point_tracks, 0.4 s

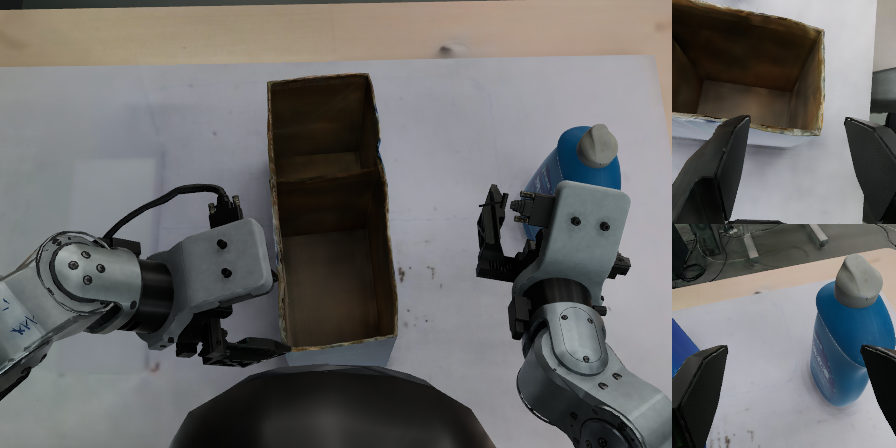R 171 -16 633, 10 -68 73, 98 19 5, 74. L -50 70 594, 71 19 68, 18 89 -43, 54. Camera 784, 0 -34 -94
0: (558.0, 315.8, 0.546)
1: (486.6, 194.4, 0.631)
2: (595.6, 216.0, 0.636)
10: (135.6, 294.9, 0.512)
11: (278.8, 359.1, 0.578)
12: (265.3, 270.4, 0.610)

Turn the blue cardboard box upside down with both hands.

0: (537.6, 322.1, 0.562)
1: (453.1, 214.8, 0.648)
2: (548.8, 224.5, 0.661)
10: (108.8, 274.7, 0.522)
11: (255.7, 334.5, 0.587)
12: (239.8, 256.6, 0.620)
